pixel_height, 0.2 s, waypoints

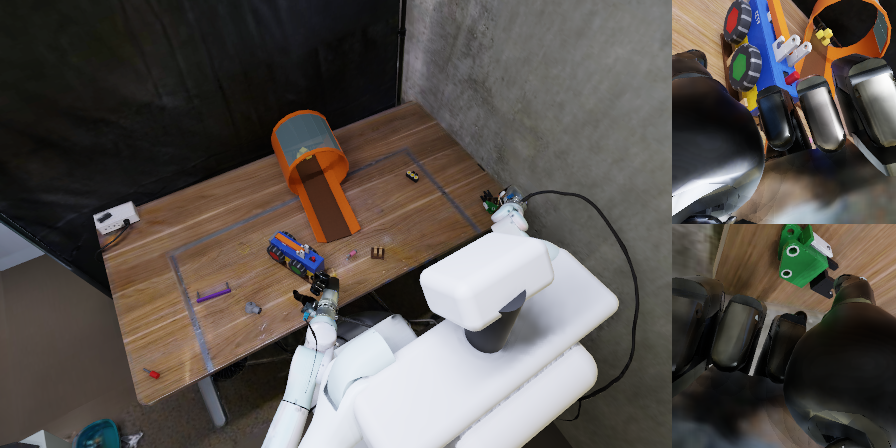R 593 1171 894, -27 69 67, -92 2 -40, 40, tips 33 -132 245, 36 -182 245, 32 -137 143, 51 -142 133, 63 -143 118. L -97 1107 511, -73 30 62, 68 14 72, 61, tips -48 131 237, -49 203 237, -17 148 143, 1 156 132, 19 160 122. Camera 1249, 0 83 55, 100 0 0

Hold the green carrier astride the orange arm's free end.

R497198066497504502503t500500500i500500500m500500500 L304284142499500499502t500500500i500499500l500500500
